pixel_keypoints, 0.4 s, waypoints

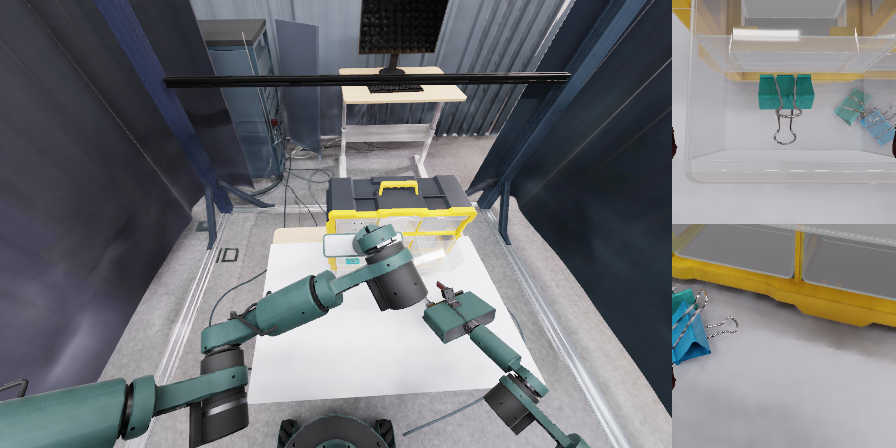R 277 194 672, -32 -36 88, 94 -27 23, 62. L 51 61 577, -1 15 99, 100 -3 2, 62. Base. Camera 754, 0 -63 -78

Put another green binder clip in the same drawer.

R591649569552616549571600552 L526532500538535500503537500 B500500500
